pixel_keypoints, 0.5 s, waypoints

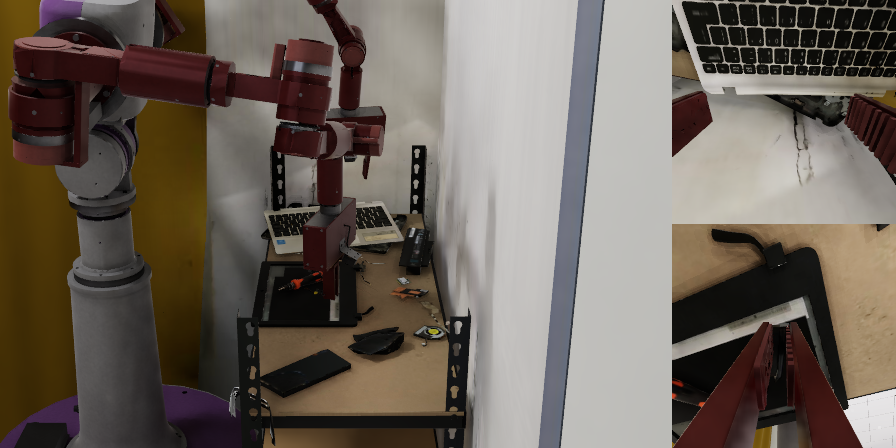R -9 124 1869, 1 93 38, -34 36 -87, 8. L 17 -114 2282, -6 81 58, -98 8 -21, 92. Camera 866, 0 -93 -37

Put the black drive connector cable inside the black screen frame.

R479521529481604526478611530 L511357501483428501533422501
